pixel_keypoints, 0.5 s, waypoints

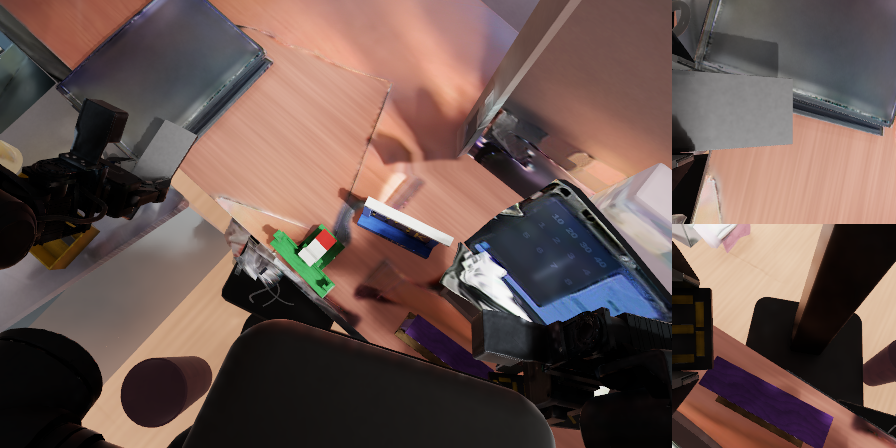R 228 225 631, -26 54 80, 15 -80 58, 62. L -306 -76 779, 23 -24 94, 88 46 -9, 62. Camera 853, 0 -20 -98

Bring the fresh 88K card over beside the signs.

R701604425663714434652667405 L200480456257453472231458462
